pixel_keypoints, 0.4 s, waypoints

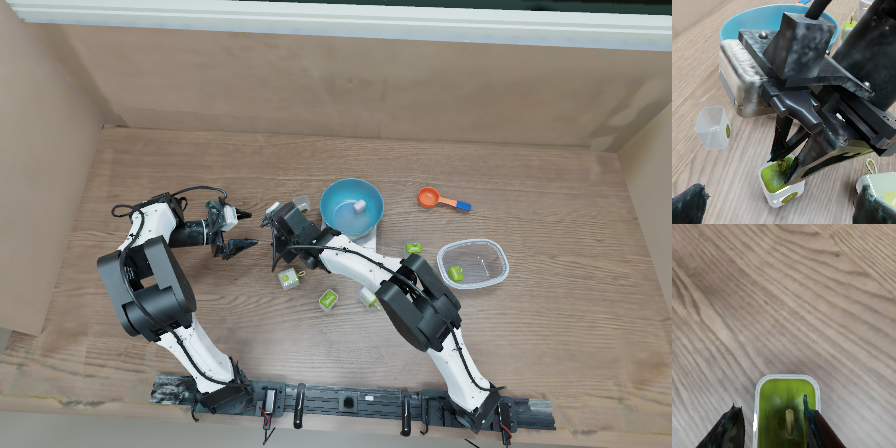R -140 32 949, -49 -6 87, 67 -66 34, 25. L -206 12 870, 87 -7 48, 30 87 -40, 67. Camera 928, 0 -46 -89

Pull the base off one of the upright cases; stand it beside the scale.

R466524504441523505452509502 L362514500418533498411482502
